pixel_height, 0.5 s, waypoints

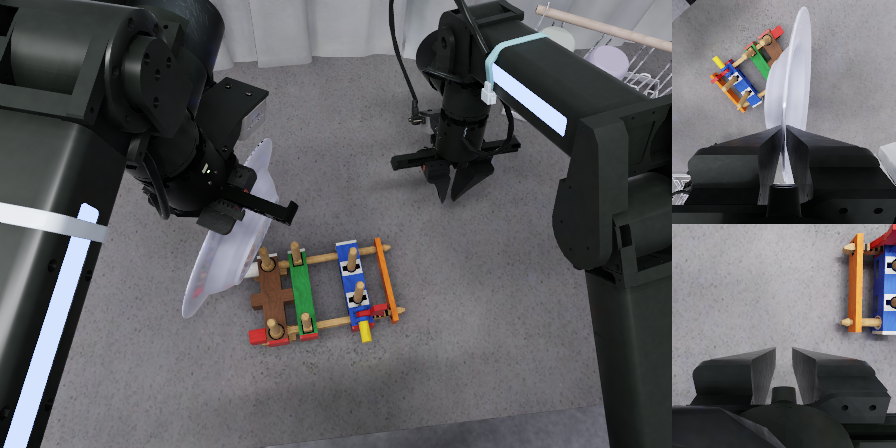R 164 645 309, 3 95 -31, -98 -3 -18, 15. L -105 446 196, 10 99 10, -92 5 40, 4. Camera 756, 1 92 38, 100 -1 0

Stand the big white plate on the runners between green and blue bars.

R484182126502498501499 L283206344509466491496
